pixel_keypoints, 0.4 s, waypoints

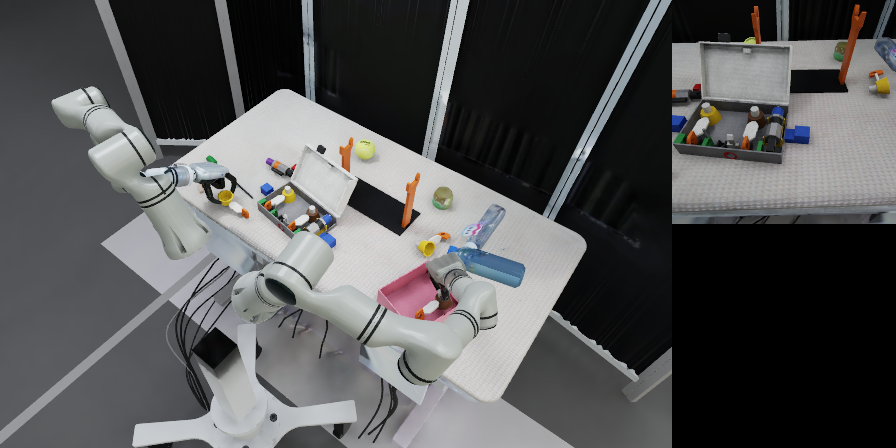R 267 177 1270, -11 79 60, -25 -61 75, 17, tips -15 99 106, -32 115 132, -29 87 77, -41 86 60, -60 81 54. L -333 -80 1505, 50 79 36, 61 -61 51, 41, tips 19 91 117, 42 124 140, 36 84 80, 49 85 63, 64 81 53. Camera 1150, 0 -64 -77

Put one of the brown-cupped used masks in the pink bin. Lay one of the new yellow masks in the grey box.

R615554505605611509602602499t500500500 L367411500393458493388463507t500500500i500500500
